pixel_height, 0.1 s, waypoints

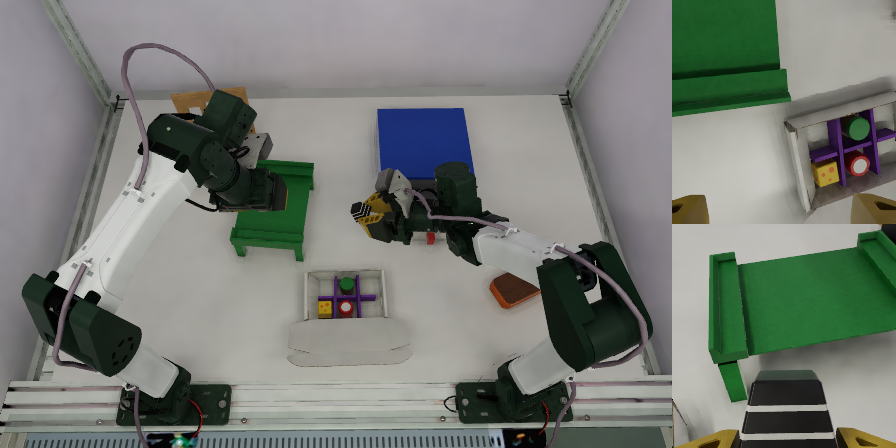R 49 807 480, -91 33 24, 27 7 96, 30. L -130 716 448, 31 93 20, 95 -28 -15, 47. Camera 954, -1 87 50, 100 1 0

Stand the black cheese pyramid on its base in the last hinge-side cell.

R354215172525474525494 L308189273488498479501
